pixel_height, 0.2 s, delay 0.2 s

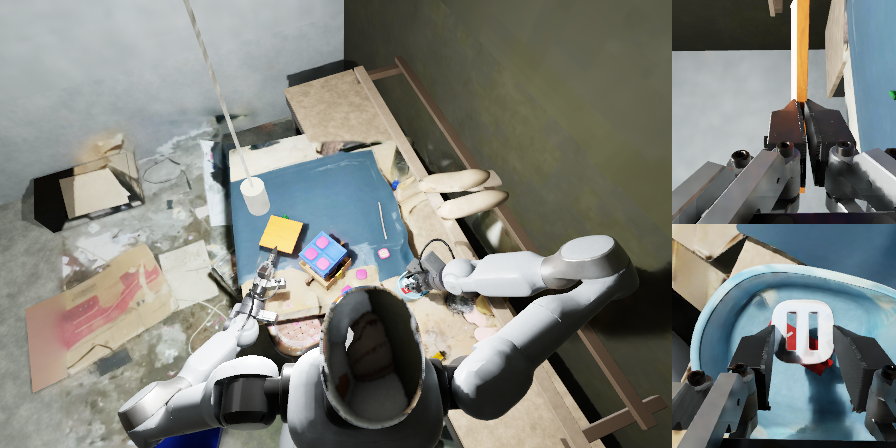R 238 1267 485, -30 91 28, 68 0 73, 36. L -226 1184 578, 29 -5 96, 2 100 5, 6. Camera 1342, -1 87 50, 100 2 0

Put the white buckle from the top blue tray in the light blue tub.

R409282071501500500515 L276249158500500500494
